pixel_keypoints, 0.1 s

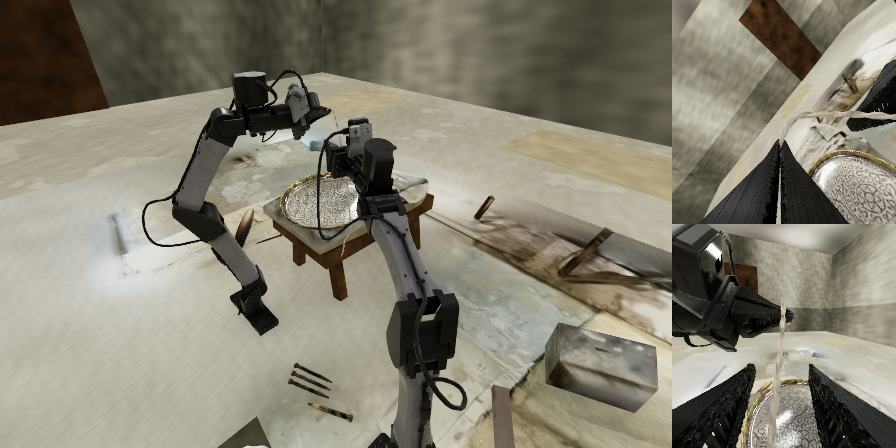R 4 -197 805, -43 -68 60, 90 -25 37, 58. L -25 -279 826, 91 -23 35, 26 96 -5, 3. Camera 847, 0 -83 -56

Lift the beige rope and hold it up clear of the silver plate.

R524419494488380497514373493 L444342500491338500489329500
